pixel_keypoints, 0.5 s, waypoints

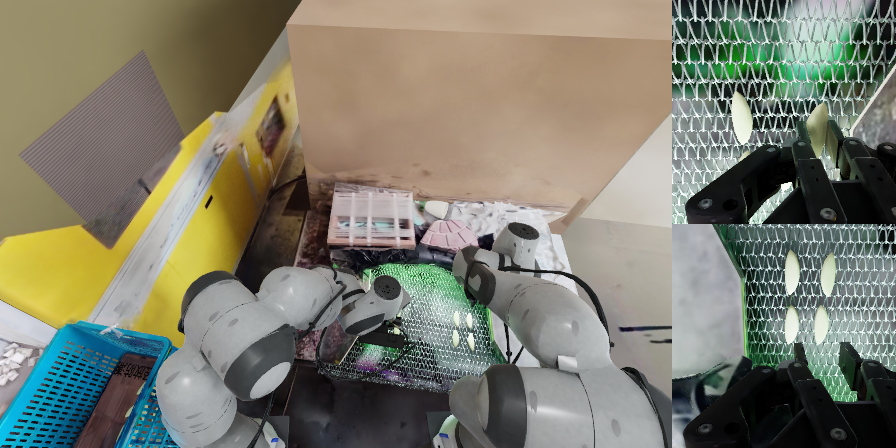R 444 246 1011, 1 68 73, -98 -12 13, 32. L 142 337 1084, 4 54 84, -98 -12 13, 19. Camera 1129, -3 -62 -79

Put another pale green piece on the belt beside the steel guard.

R655586500651620500633616500 L551641529544655526551656528
